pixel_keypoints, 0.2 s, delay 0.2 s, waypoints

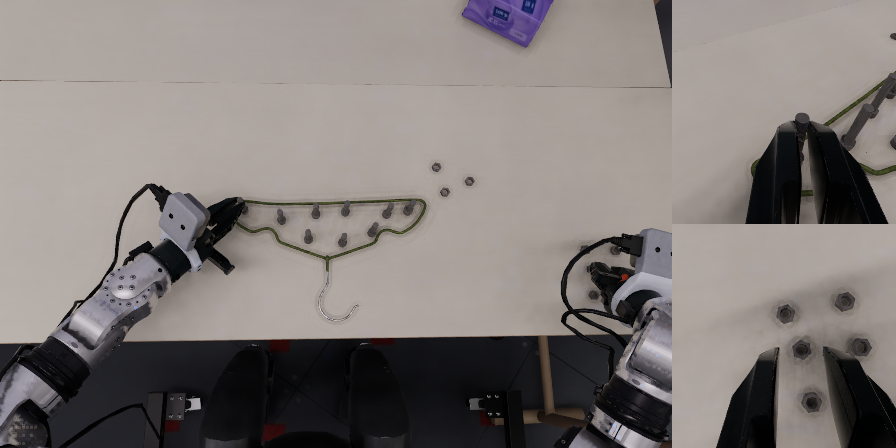R 377 64 701, 8 -34 94, 97 23 0, 25. L -137 -25 682, 60 -60 53, 78 60 -20, 7. Camera 719, 5 -25 -97

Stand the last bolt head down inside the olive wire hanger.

R810632500750562500784573500 L335560516407483515396470514
